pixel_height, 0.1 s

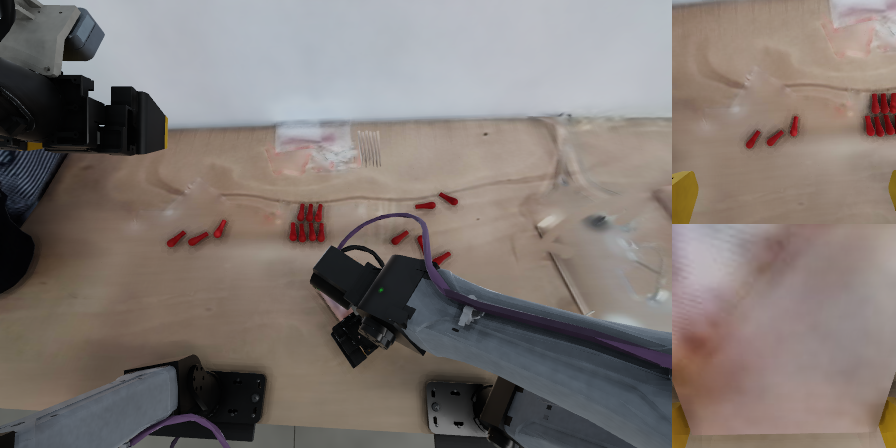R 54 540 61, 0 100 1, 81 0 58, 87. L -261 255 237, 2 89 46, 100 0 -5, 93. Camera 555, -2 90 43, 100 2 0

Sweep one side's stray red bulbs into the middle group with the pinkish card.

R385321048500504499484 L111134300
